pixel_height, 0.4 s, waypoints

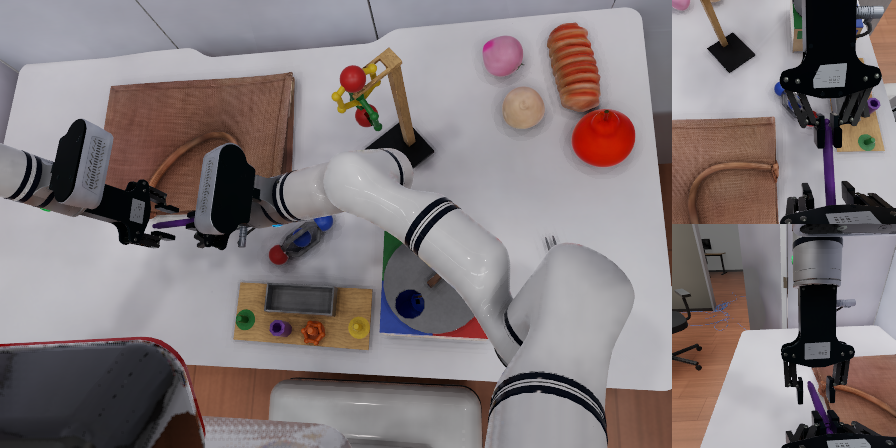R -350 657 198, -86 50 5, 5 0 100, 9. L -408 673 204, 34 94 -2, -6 0 -100, 35. Camera 831, -21 94 26, 98 22 0

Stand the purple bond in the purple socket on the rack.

R198220174501500501491 L166224158500500500502
